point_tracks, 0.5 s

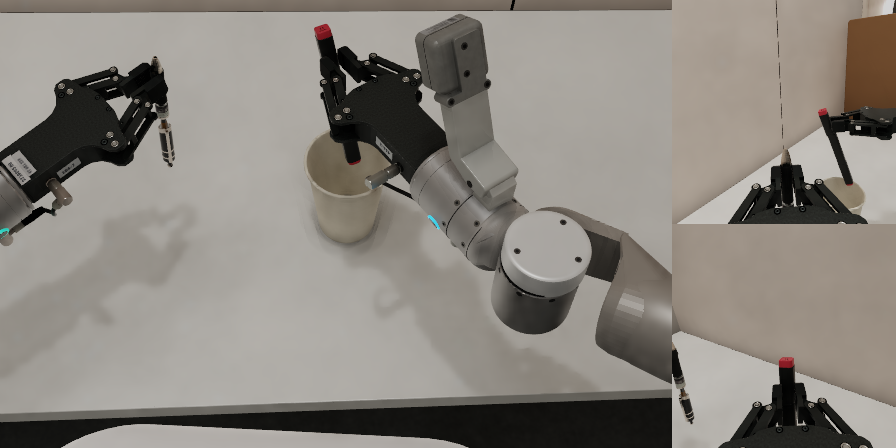R 1 -137 792, -56 -67 48, 83 -48 29, 12. L -156 -120 777, 75 -62 25, 66 65 -39, 10. Camera 855, 0 -51 -86
0: (422.7, 153.0, 0.734)
1: (322.3, 72.1, 0.787)
2: (352.7, 56.2, 0.797)
10: (32.2, 166.7, 0.748)
11: (161.0, 91.8, 0.771)
12: (140.0, 70.5, 0.783)

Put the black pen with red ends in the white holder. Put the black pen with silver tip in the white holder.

0: (416.1, 195.0, 0.788)
1: (327.7, 113.4, 0.842)
2: (345.8, 103.7, 0.848)
10: (32.3, 166.8, 0.748)
11: (157.5, 88.2, 0.773)
12: (143.7, 74.2, 0.781)
